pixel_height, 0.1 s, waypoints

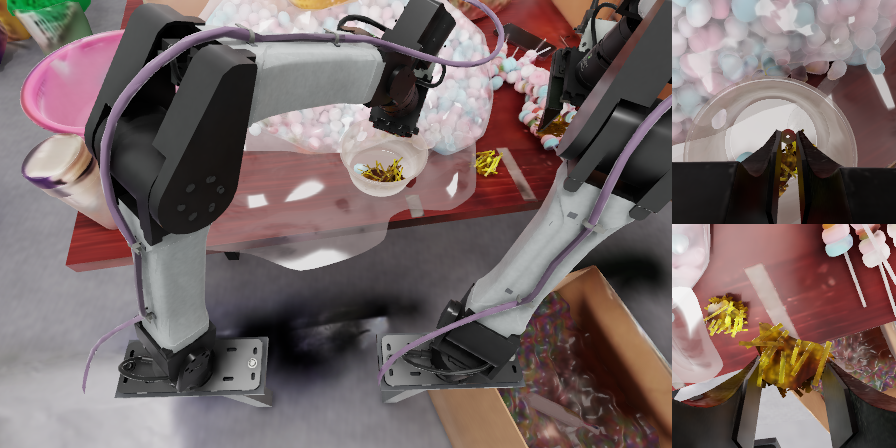R 383 440 449, 7 95 31, 97 1 -24, 47. L 116 464 462, 30 74 59, 91 -4 -41, 12. Camera 564, 1 87 50, 100 -1 0

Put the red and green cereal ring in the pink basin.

R558125123501499500497 L399128099500500501498
